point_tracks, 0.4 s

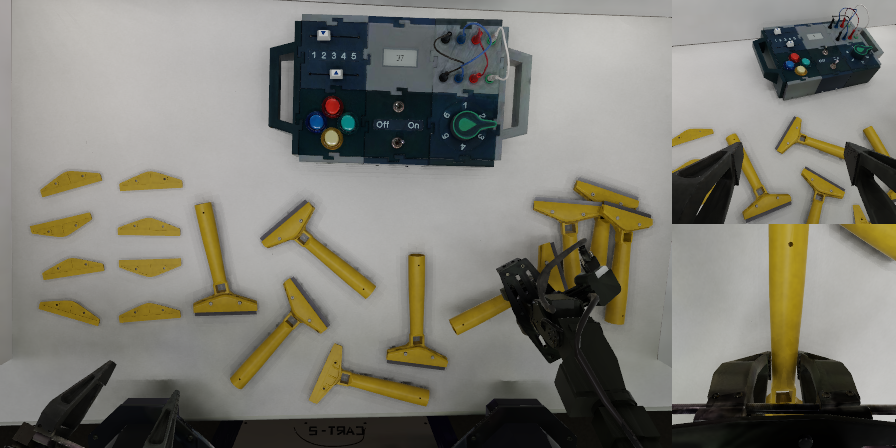R 283 116 818, 0 -7 100, -48 -88 -6, 23. L -205 170 534, 36 -79 49, 93 36 -10, 71. Camera 875, -1 8 -100
0: (544.8, 315.6, 0.698)
1: (520.5, 308.8, 0.819)
2: (508.1, 285.4, 0.816)
10: (66.8, 510.9, 0.474)
11: (177.8, 405.1, 0.529)
12: (100.4, 370.6, 0.538)

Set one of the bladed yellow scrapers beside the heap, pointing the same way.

0: (544.9, 315.1, 0.697)
1: (520.8, 303.7, 0.817)
2: (508.3, 288.3, 0.816)
10: (66.7, 511.0, 0.474)
11: (178.0, 405.2, 0.529)
12: (100.0, 370.4, 0.538)
